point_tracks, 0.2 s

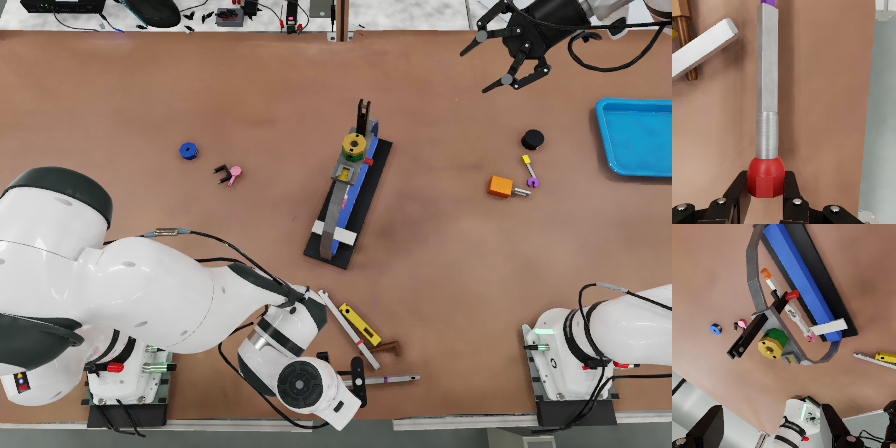R 245 -268 704, -66 36 66, 55 83 9, 70. L -16 373 935, 11 37 92, 8 92 -38, 27. Camera 1046, 0 -36 -93
0: (544.0, 24.0, 0.625)
1: (462.3, 48.8, 0.700)
2: (488.6, 93.2, 0.708)
10: (321.8, 384.1, 0.824)
11: (329.9, 394.7, 0.927)
12: (328.4, 373.3, 0.944)

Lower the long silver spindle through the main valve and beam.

0: (544.0, 24.0, 0.625)
1: (462.2, 48.6, 0.700)
2: (488.7, 93.3, 0.709)
10: (319.7, 373.7, 0.774)
11: (328.8, 379.3, 0.881)
12: (326.8, 369.9, 0.889)
